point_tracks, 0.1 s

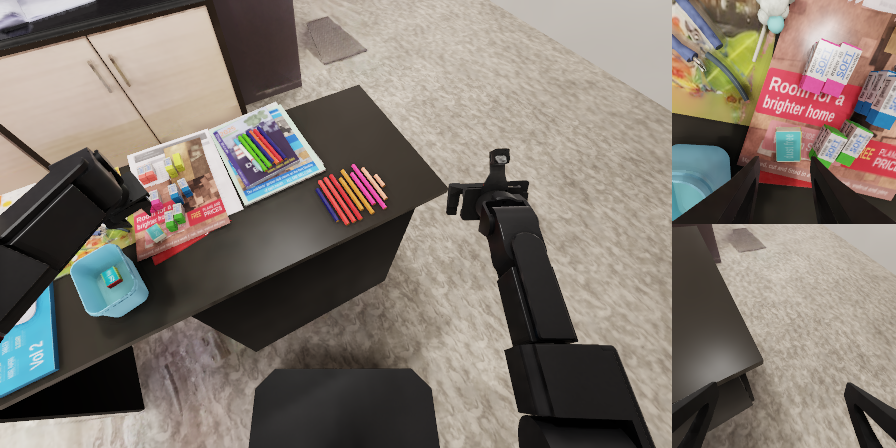R 302 -78 642, 10 -46 88, 99 -2 -13, 99. L -422 -15 634, -10 41 91, 73 -59 34, 39. Base. Camera 615, 0 -50 -87
0: (497.6, 211.4, 0.536)
1: (447.9, 188.9, 0.649)
2: (506.1, 186.8, 0.634)
10: (102.5, 188.0, 0.525)
11: (150.3, 209.2, 0.644)
12: (123.9, 225.4, 0.624)
base: (0.000, 0.000, 0.000)

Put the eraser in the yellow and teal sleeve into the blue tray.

10: (105.9, 189.8, 0.532)
11: (152.9, 210.2, 0.651)
12: (126.6, 226.4, 0.631)
